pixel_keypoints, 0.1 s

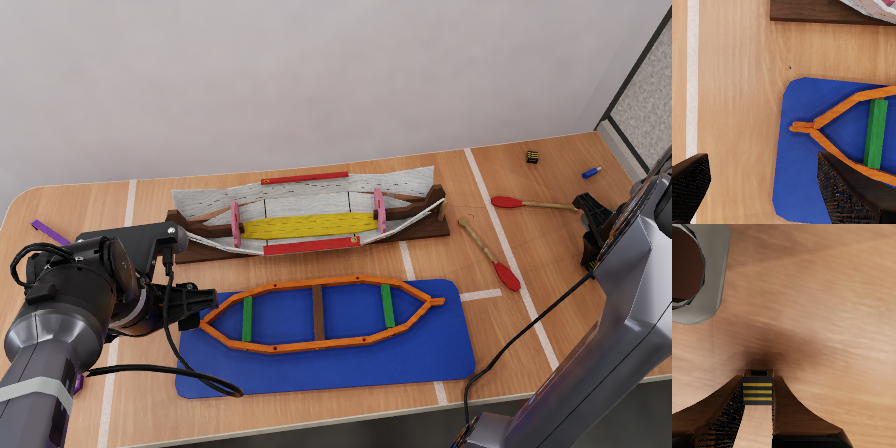R 396 64 715, 0 56 83, 38 77 -52, 17. L -225 121 593, -8 35 93, 98 -14 14, 69. Camera 646, 0 -56 -83

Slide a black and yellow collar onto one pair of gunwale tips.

R788491478742551476756568487 L292614500361634501285651500
